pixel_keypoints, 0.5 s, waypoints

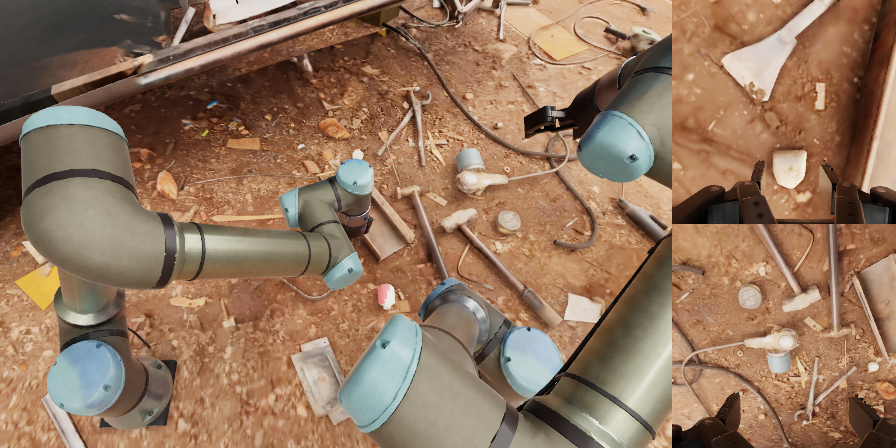R 403 -170 701, -2 6 100, -100 0 -2, 88. L 36 64 1005, 0 51 86, 74 -58 35, 48. Camera 936, 0 -52 -86

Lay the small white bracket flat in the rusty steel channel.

L514511532522531530502557528
